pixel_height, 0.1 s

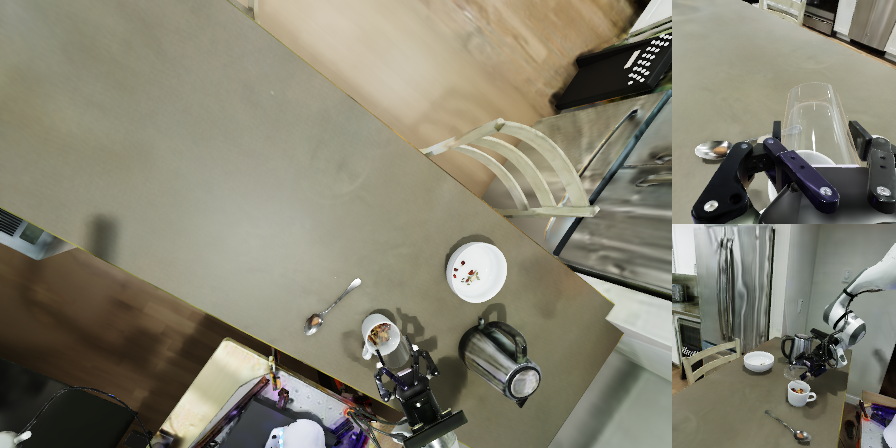R 253 630 -378, -33 42 85, 93 2 36, 69. Camera 771, 19 97 -14, 98 -19 0

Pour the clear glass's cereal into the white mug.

R404357165486500493460
